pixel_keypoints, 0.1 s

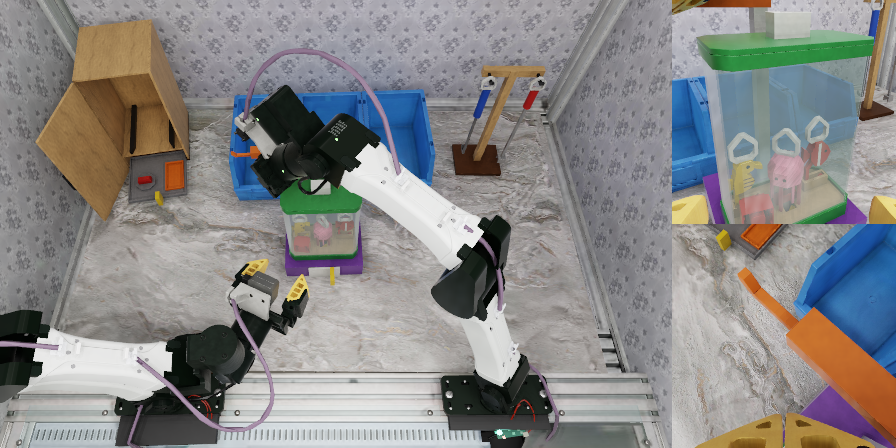R -121 -96 817, -50 2 86, 65 -65 39, 0. L -92 84 801, 43 -79 44, 90 37 -21, 64. Camera 943, 0 -49 -87

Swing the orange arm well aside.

R456398511426414514435405512 L411666500469588499425558501
